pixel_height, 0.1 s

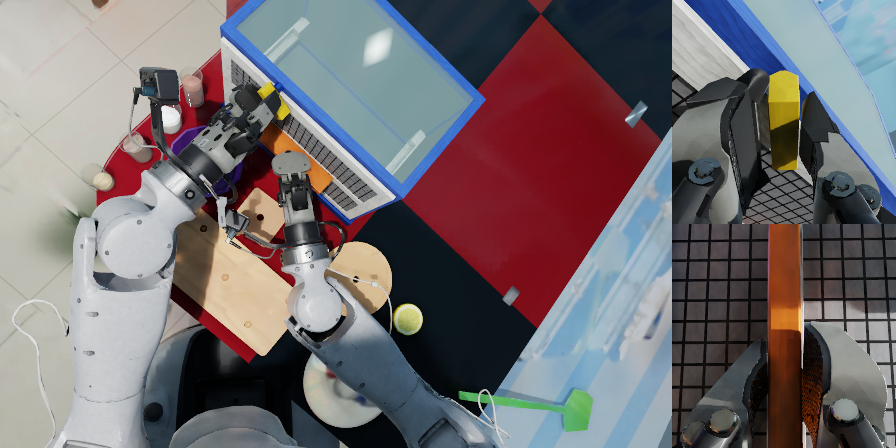R 74 676 181, -20 0 98, 0 -100 0, 15. L 33 551 224, 66 0 75, 42 -82 -38, 13. Camera 846, 22 97 11, 97 -22 0

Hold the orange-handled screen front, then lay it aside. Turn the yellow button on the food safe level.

R287157170500500500485 L266099295487499485487
